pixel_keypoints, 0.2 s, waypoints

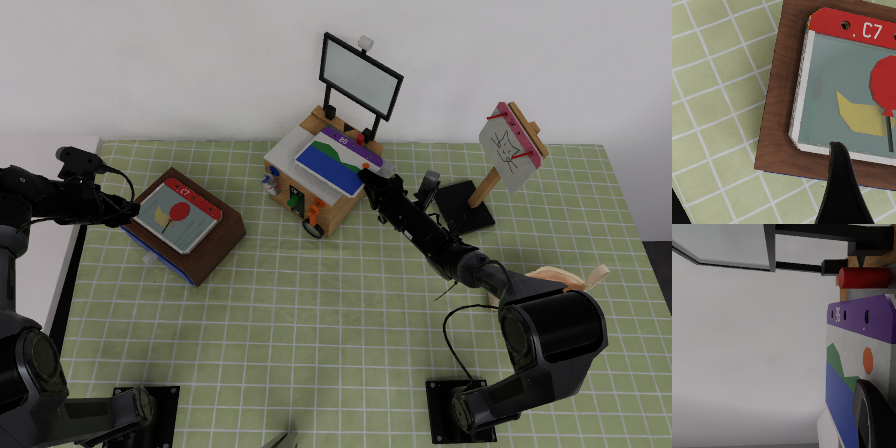R 59 -94 780, -63 -70 35, -4 47 88, 4. L -386 -33 730, 28 -4 96, 92 29 -26, 30. Camera 851, 7 -44 -90

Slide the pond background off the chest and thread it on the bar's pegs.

R570494507530428510529436503 L232473500304480499281467501
